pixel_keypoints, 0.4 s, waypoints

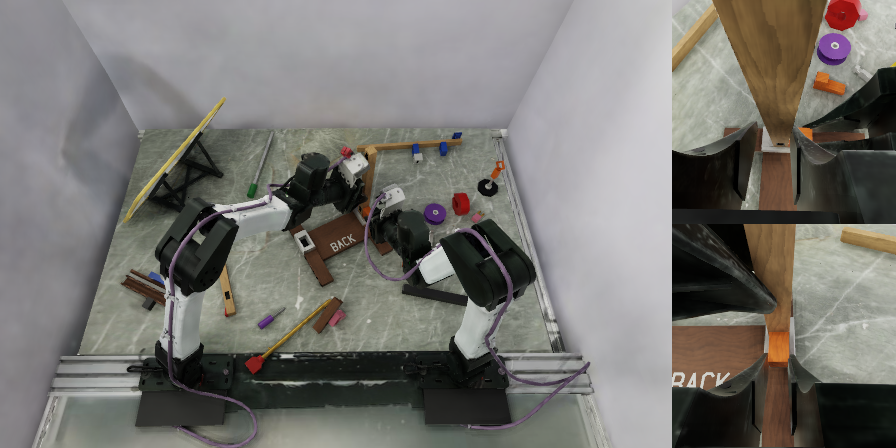R 93 -20 1063, -47 -59 65, 87 -41 25, 18. L 64 -79 1028, 81 -23 55, 51 74 -44, 32. Camera 963, 1 -51 -86

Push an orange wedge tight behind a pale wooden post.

R561532501527496501543484504 L486466499530462499521444496
